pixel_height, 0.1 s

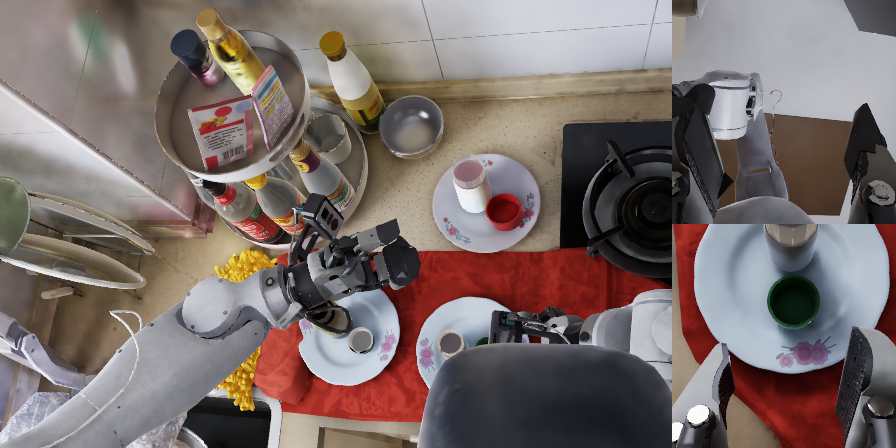R -31 1015 169, -69 71 11, 17 1 99, 57. L -148 798 266, 95 -6 31, -13 -97 19, 62. Camera 1131, -26 90 34, 96 28 0

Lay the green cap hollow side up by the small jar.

R519347123501500500501 L402243333500500500500
